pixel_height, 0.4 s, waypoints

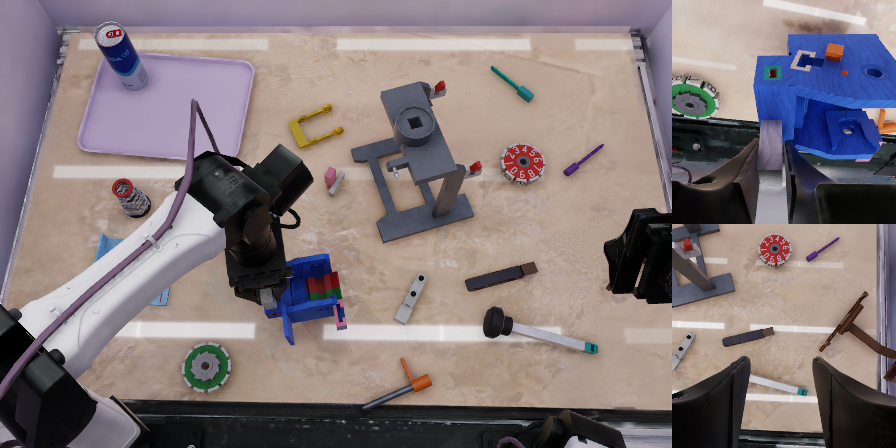R 331 621 220, -3 57 82, 100 0 4, 50. L -111 769 208, 1 100 1, 99 -1 17, 16. Camera 907, -2 93 37, 100 2 0

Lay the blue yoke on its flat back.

R637245286500500500499 L276289132497549504484
